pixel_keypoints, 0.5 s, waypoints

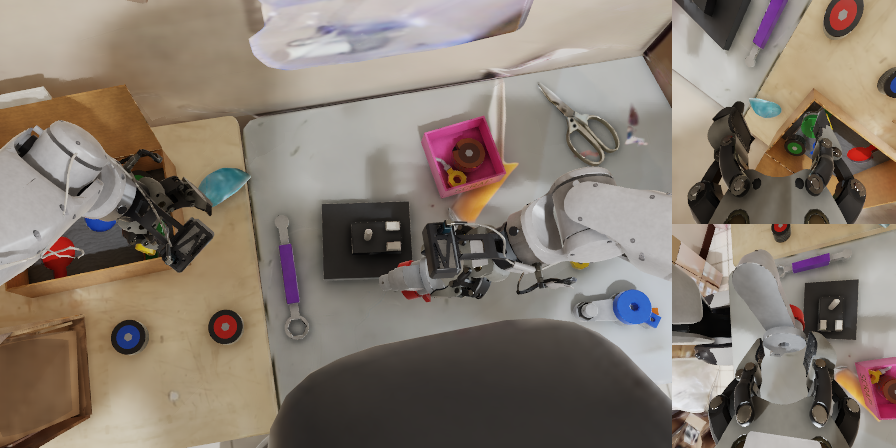R 142 73 944, -68 35 64, -9 -91 40, 57. L -228 1 975, 40 26 88, -66 74 9, 85. Camera 1088, 0 -23 -97

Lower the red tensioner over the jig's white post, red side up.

R650508511574565492570530475 L314496505383563476397456475
